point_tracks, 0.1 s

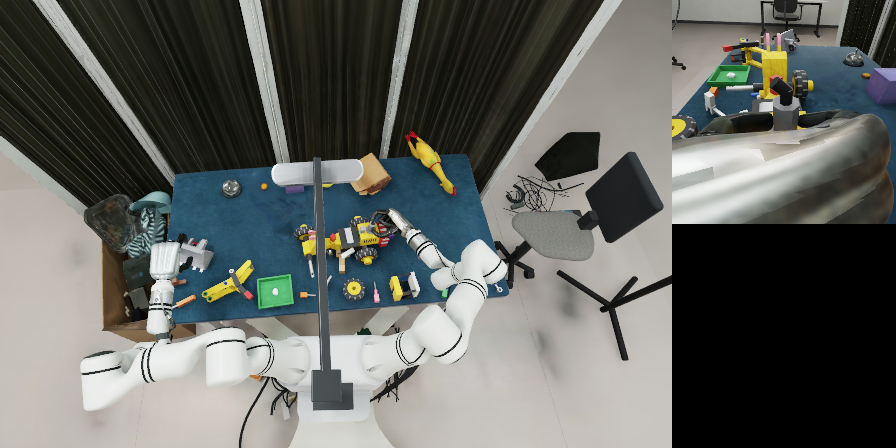R 124 10 1364, -97 17 16, -9 -90 43, 21, tips -5 92 119, -20 113 147, -18 82 83, -33 77 73, -53 77 67. L -452 79 1213, 31 -20 93, -17 -97 -15, 44, tips -4 87 143, 13 126 161, 19 77 104, 39 77 99, 54 76 80. Camera 1356, 0 -45 -89
0: (407.0, 221.0, 1.345)
1: (372.8, 232.5, 1.355)
2: (371.3, 221.7, 1.373)
3: (-0.005, 0.092, 0.119)
4: (-0.020, 0.113, 0.147)
5: (-0.018, 0.082, 0.083)
6: (-0.033, 0.077, 0.073)
7: (-0.053, 0.077, 0.067)
10: (159.7, 261.0, 1.101)
11: (185.7, 239.8, 1.208)
12: (190.4, 259.9, 1.218)
13: (-0.004, 0.087, 0.143)
14: (0.013, 0.126, 0.161)
15: (0.019, 0.077, 0.104)
16: (0.039, 0.077, 0.099)
17: (0.054, 0.076, 0.080)

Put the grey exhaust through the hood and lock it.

0: (407.0, 221.0, 1.344)
1: (372.5, 229.8, 1.359)
2: (371.7, 224.6, 1.368)
4: (-0.020, 0.112, 0.147)
10: (159.7, 261.0, 1.101)
11: (185.5, 238.9, 1.208)
12: (190.6, 260.8, 1.218)
14: (0.013, 0.125, 0.161)
